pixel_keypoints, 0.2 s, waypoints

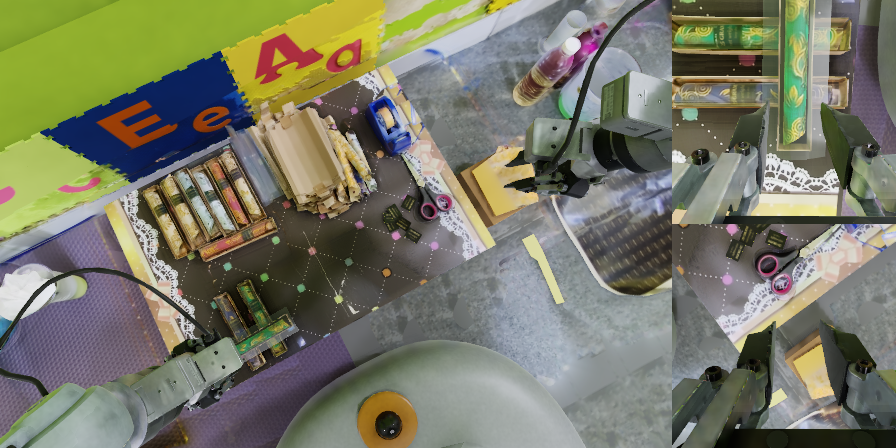R 243 -68 599, -33 9 94, 14 -98 15, 28. L -159 201 680, 27 0 96, 50 85 -14, 32. Camera 753, 0 -16 -99

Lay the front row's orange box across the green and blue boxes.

R748396500672454499675401500 L348720469405707473387656475
